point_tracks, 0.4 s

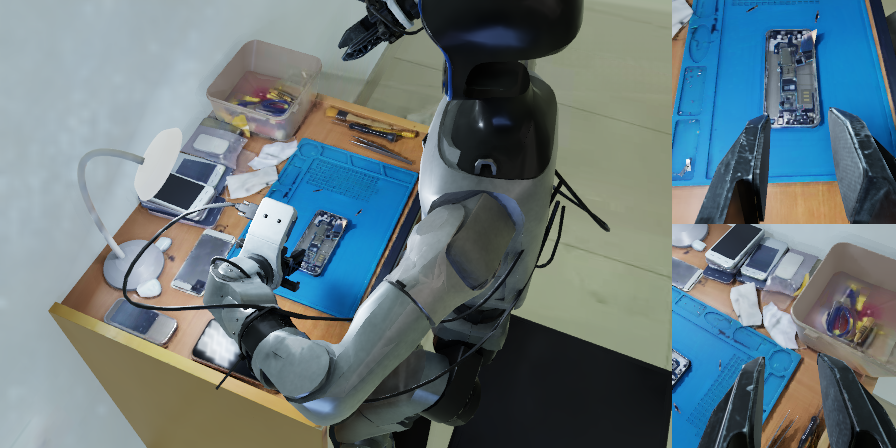R 15 -273 1019, -79 48 38, -13 -75 65, 25. L -65 37 919, 35 -22 91, 90 34 -26, 28. Camera 859, 0 -60 -80
0: (409.5, 3.2, 0.973)
1: (347.7, 58.0, 1.004)
2: (343.6, 41.6, 1.033)
10: (250.9, 275.6, 0.810)
11: (305.5, 256.3, 0.913)
12: (275.5, 244.5, 0.926)

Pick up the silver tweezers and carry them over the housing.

0: (409.3, 2.8, 0.973)
1: (347.3, 57.2, 1.005)
2: (343.3, 41.1, 1.033)
10: (248.4, 276.5, 0.806)
11: (303.3, 255.2, 0.909)
12: (273.7, 243.8, 0.921)
